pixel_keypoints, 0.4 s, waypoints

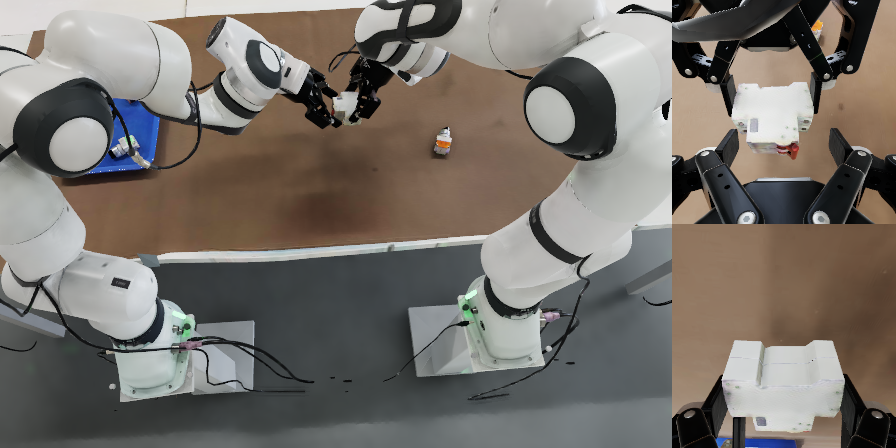R 34 -286 1092, -45 45 77, 14 89 -44, 79. L 3 -275 1084, 68 27 69, 10 89 -45, 88. Camera 967, -2 -43 -90

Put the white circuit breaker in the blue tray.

R540273498513312490517340506 L465294502503356504496301506
